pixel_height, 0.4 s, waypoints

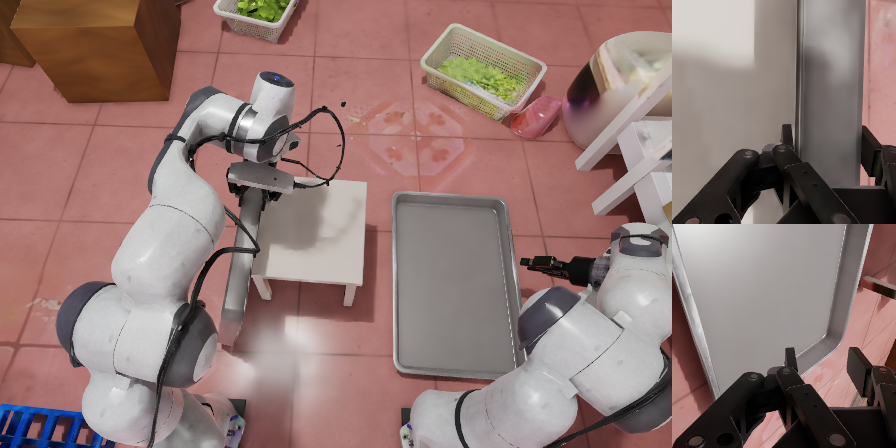R 557 1060 413, -62 68 39, -73 -69 3, 44. L -182 903 504, -24 93 -28, -97 -24 6, 51. Camera 1259, 2 89 45, 100 -3 0

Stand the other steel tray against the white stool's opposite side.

R535274138498500489501 L263207349499500512459
